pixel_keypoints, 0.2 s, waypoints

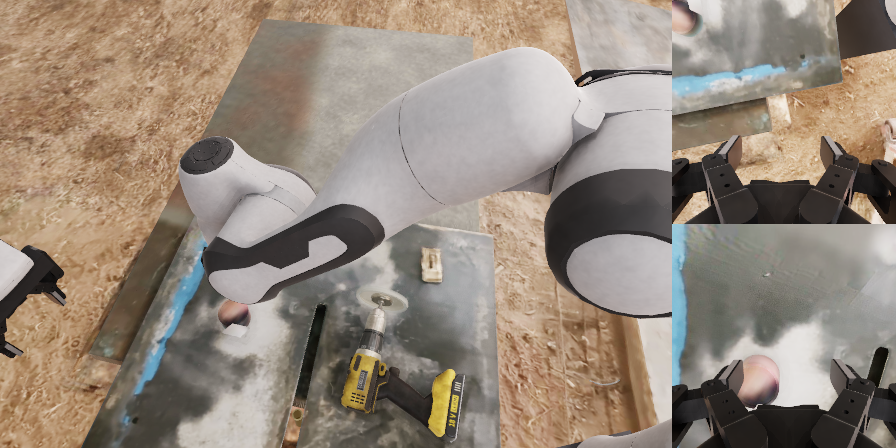R -155 105 800, 1 58 81, 100 2 -3, 76. L -410 135 594, 0 60 80, -38 74 -56, 70. Camera 782, 0 -60 -80

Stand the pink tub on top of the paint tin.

R435516522416571516469572518 L147582500174694498227605502
